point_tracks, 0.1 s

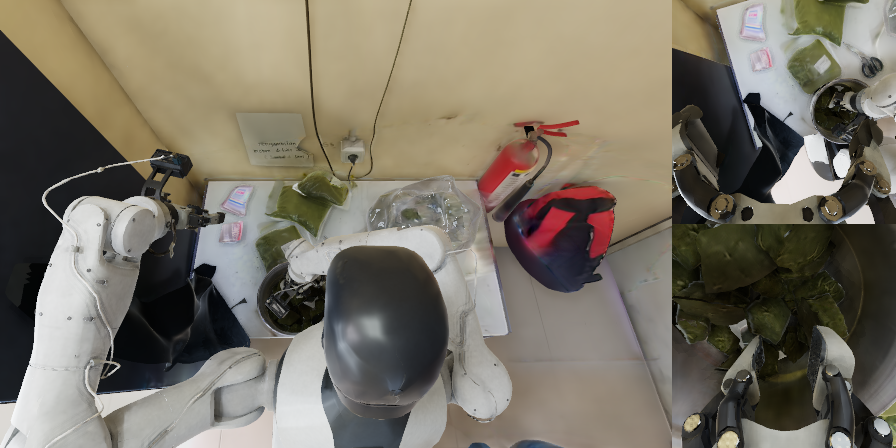R -138 215 1093, -26 51 82, -74 -65 17, 41. L -312 -29 748, 11 -14 98, 97 21 -7, 120. Camera 1183, 2 -41 -91
0: (299.7, 276.1, 0.995)
1: (300.3, 296.7, 1.088)
2: (286.7, 283.8, 1.099)
10: (162.5, 217.1, 0.629)
11: (225.6, 217.6, 0.742)
12: (166.1, 204.2, 0.753)

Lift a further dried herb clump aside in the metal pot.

0: (304.5, 277.5, 1.003)
1: (303.0, 301.2, 1.088)
2: (291.2, 285.2, 1.107)
